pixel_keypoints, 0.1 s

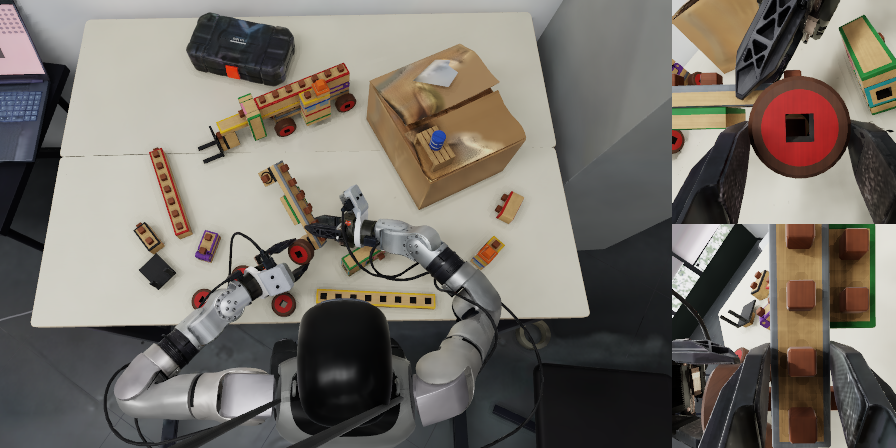R -46 0 969, -93 -14 33, 36 -39 85, 31. L -76 60 949, 73 -48 48, 44 87 20, 51. Camera 1034, -1 -32 -95

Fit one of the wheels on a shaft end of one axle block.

R534513500476503514480497486 L414592502466554499458535508
